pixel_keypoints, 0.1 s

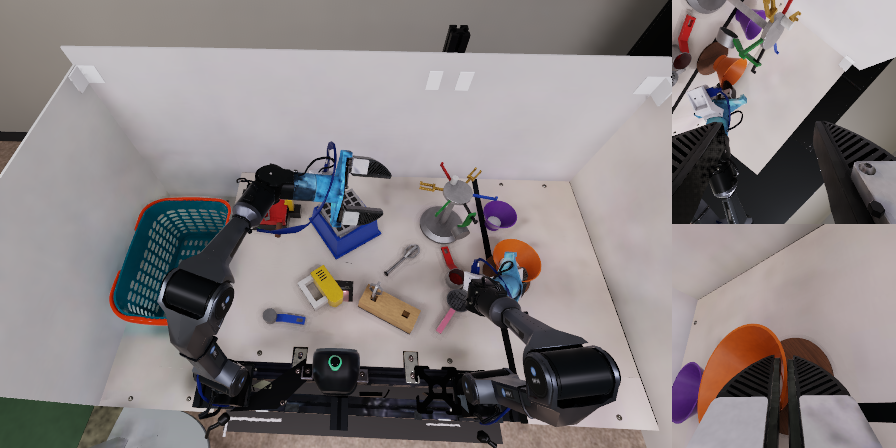R 476 144 893, 71 -2 71, -3 100 7, 5. L 99 -67 765, 96 4 29, 15 -92 -36, 74. Camera 1077, -1 -50 -86

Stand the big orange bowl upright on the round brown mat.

R668598500687583498687594497 L492449500549422498541486502
